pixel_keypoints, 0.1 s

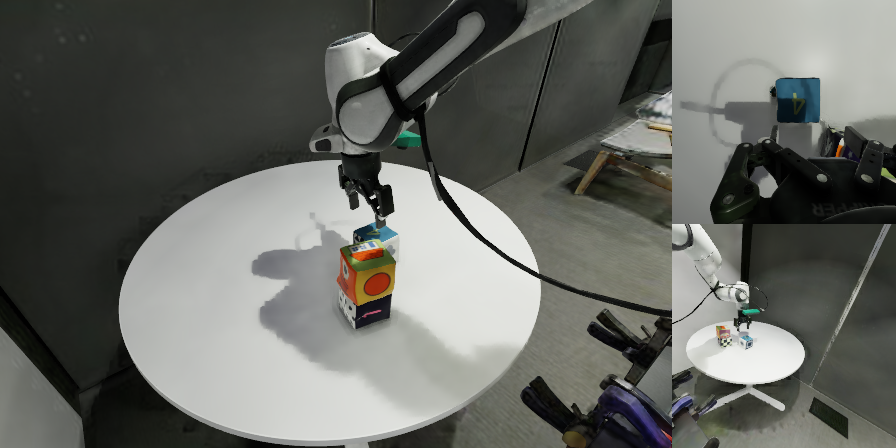R 67 -14 744, 14 78 61, 54 46 -71, 88. Camera 549, -5 -83 -56

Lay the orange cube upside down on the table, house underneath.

R514400390517458418548497395
